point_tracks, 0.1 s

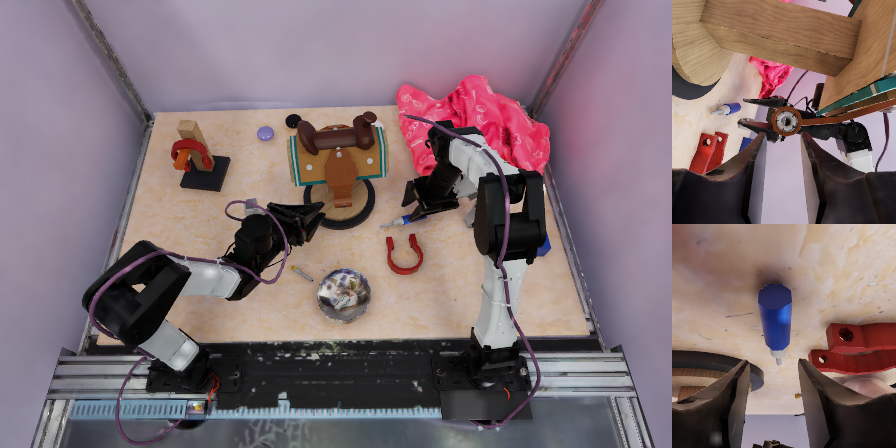R 187 -33 1048, -17 53 83, 28 84 -47, 41. L -42 -31 957, 51 -63 59, -6 -71 -71, 25. Camera 951, -3 -49 -87
0: (428.4, 181.1, 0.948)
1: (406.9, 200.7, 1.062)
2: (415.8, 221.0, 1.033)
10: (287.0, 245.2, 0.886)
11: (316.6, 203.0, 0.941)
12: (318.3, 217.5, 0.973)

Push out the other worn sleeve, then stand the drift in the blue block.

0: (426.7, 189.9, 0.973)
1: (405.7, 208.0, 1.088)
2: (414.8, 228.2, 1.059)
10: (295.4, 239.0, 0.898)
11: (323.4, 196.8, 0.951)
12: (325.2, 211.4, 0.984)
